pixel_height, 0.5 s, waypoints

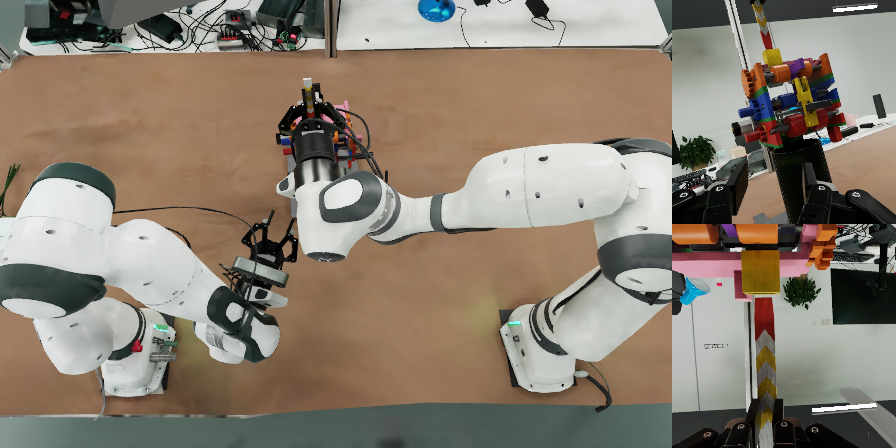R -57 698 581, -11 1 99, -99 1 -11, 15. L -136 958 422, 34 -15 93, 92 26 -30, 44. Camera 1172, 0 92 39, 100 0 0

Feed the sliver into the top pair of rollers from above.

R311101459501500501485 L282219214500500500501
